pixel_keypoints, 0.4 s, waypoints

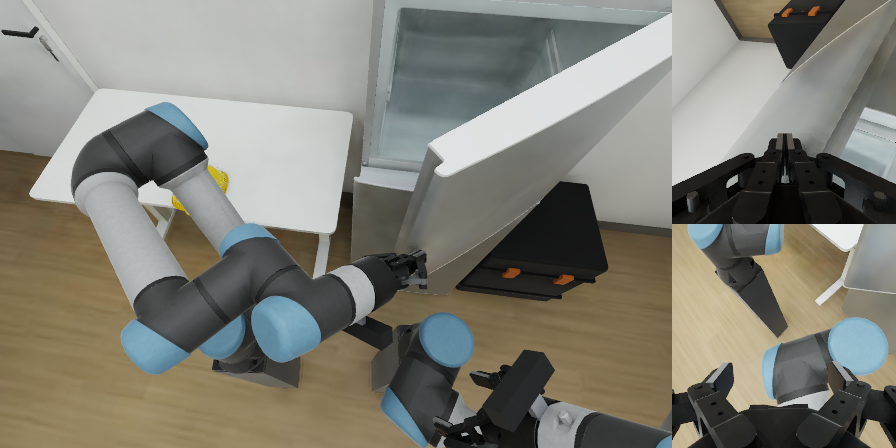R 183 262 511, -39 19 90, 74 -52 43, 85. L 138 59 589, 71 -22 66, -70 -15 70, 1. Camera 1116, -1 -47 -88

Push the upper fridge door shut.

R694803500600804500642725500 L518563526560531521567534527
